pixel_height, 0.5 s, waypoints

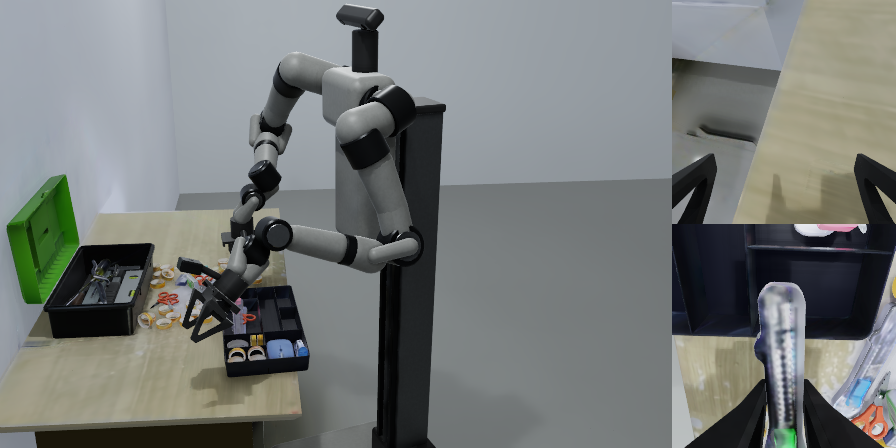R -230 753 1735, 0 100 1, -98 1 -21, 22. L -277 688 1294, -64 67 -38, -36 18 92, 89. Base. Camera 836, 0 34 94, 100 0 0

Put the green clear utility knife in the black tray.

R256279080499501502478 L192329149500500501500 B500500500
